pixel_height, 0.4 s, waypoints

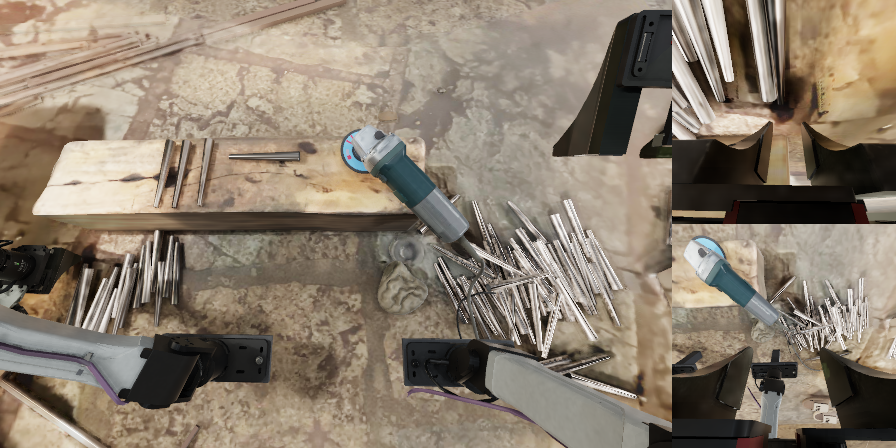R 286 246 154, 3 88 47, 100 -1 -4, 87. L -658 652 88, -3 100 -9, -100 -3 1, 38. Camera 703, 0 96 27, 100 0 0

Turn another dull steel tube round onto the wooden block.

R610144457 L069260053500500496501
